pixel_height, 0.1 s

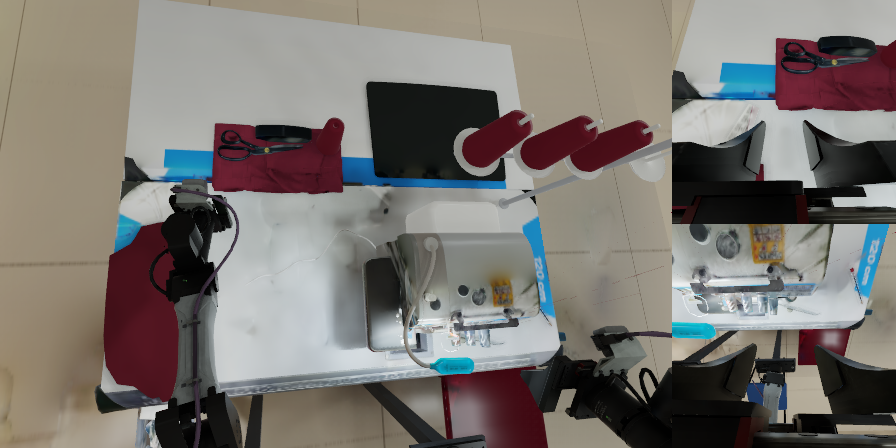R 511 540 -152, 1 88 47, 100 -1 1, 87. L -147 789 208, 1 41 91, 99 -11 3, 57. Camera 852, 20 96 20, 98 -20 0

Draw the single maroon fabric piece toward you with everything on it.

L210196071506502500499
